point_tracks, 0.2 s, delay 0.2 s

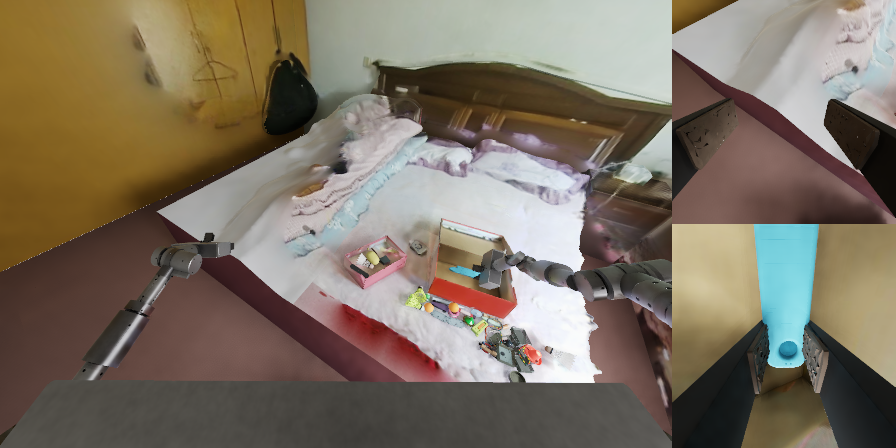R 660 237 1063, 10 40 91, 37 -86 34, 25. L -443 86 877, 0 1 100, 100 -2 0, 78. Base. Camera 963, 1 -73 -68
0: (491.1, 269.3, 0.954)
1: (477.0, 279.7, 1.055)
2: (478.5, 270.5, 1.071)
10: (202.4, 249.6, 0.757)
11: (233.4, 246.3, 0.878)
12: (207.8, 246.7, 0.877)
base: (0.000, 0.000, 0.000)

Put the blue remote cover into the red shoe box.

0: (491.1, 270.5, 0.967)
1: (477.4, 280.1, 1.069)
2: (478.7, 272.2, 1.083)
10: (202.2, 249.4, 0.757)
11: (233.2, 246.1, 0.877)
12: (207.7, 246.6, 0.877)
